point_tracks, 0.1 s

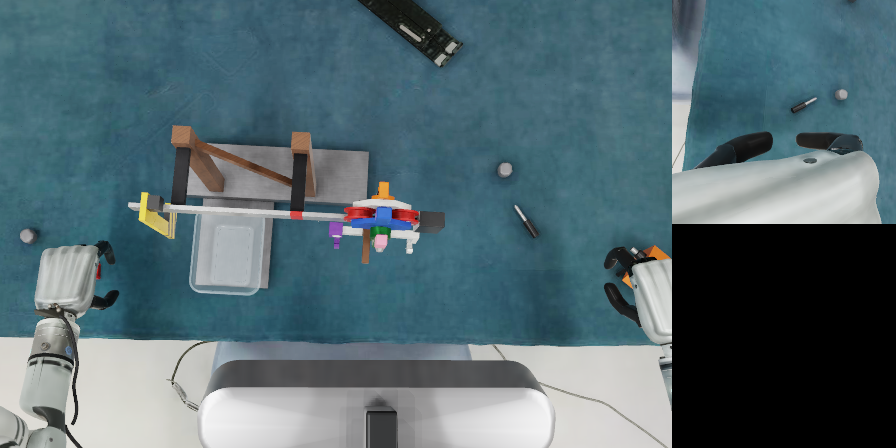R 391 75 952, -44 -15 89, -8 -98 -20, 20, tips 2 105 107, -9 122 136, -14 82 80, -29 82 69, -48 84 66. L -353 84 1047, 40 9 91, -13 -98 16, 41, tips -3 92 117, 13 126 139, 14 82 75, 29 81 63, 47 85 58. Camera 1135, 0 -19 -98
0: (684.7, 296.9, 0.846)
1: (608.9, 289.9, 0.956)
2: (609.0, 262.9, 0.948)
3: (0.002, 0.105, 0.107)
4: (-0.009, 0.122, 0.136)
5: (-0.014, 0.082, 0.080)
6: (-0.029, 0.082, 0.069)
7: (-0.048, 0.084, 0.066)
10: (51.3, 275.6, 0.938)
11: (110.2, 258.1, 1.052)
12: (113.2, 296.7, 1.043)
13: (-0.003, 0.092, 0.117)
14: (0.013, 0.126, 0.139)
15: (0.014, 0.082, 0.075)
16: (0.029, 0.081, 0.063)
17: (0.047, 0.085, 0.058)

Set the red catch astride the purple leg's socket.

0: (686.0, 297.4, 0.844)
1: (610.8, 292.0, 0.956)
2: (610.9, 260.3, 0.946)
4: (-0.009, 0.121, 0.136)
10: (33.2, 263.3, 0.930)
11: (81.1, 249.6, 1.053)
12: (81.7, 292.8, 1.041)
13: (-0.004, 0.093, 0.117)
